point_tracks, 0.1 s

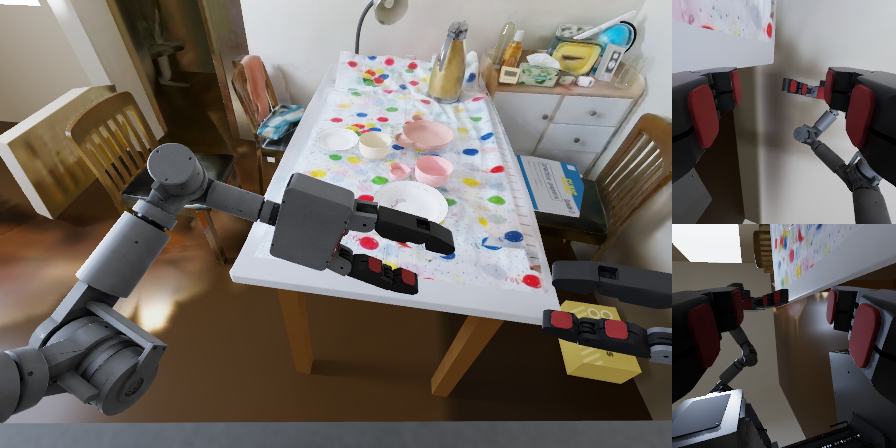R 371 129 537, -86 -10 51, 27 76 59, 106. L 169 74 598, 95 31 10, 29 -64 -71, 106. Base. Head 0 45. Camera 604, 0 -70 -71
0: (654.8, 318.4, 0.476)
1: (563.1, 275.8, 0.499)
2: (552.3, 322.5, 0.574)
10: (366.4, 244.4, 0.586)
11: (444.2, 243.6, 0.553)
12: (411.3, 281.3, 0.642)
base: (0.000, 0.000, 0.000)
head: (0.001, 0.786)

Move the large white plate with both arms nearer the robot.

0: (654.8, 318.4, 0.476)
1: (563.1, 275.8, 0.499)
2: (552.3, 322.4, 0.574)
10: (366.4, 244.3, 0.586)
11: (444.3, 243.5, 0.553)
12: (411.3, 281.3, 0.642)
base: (0.010, -0.002, 0.006)
head: (0.000, 0.784)
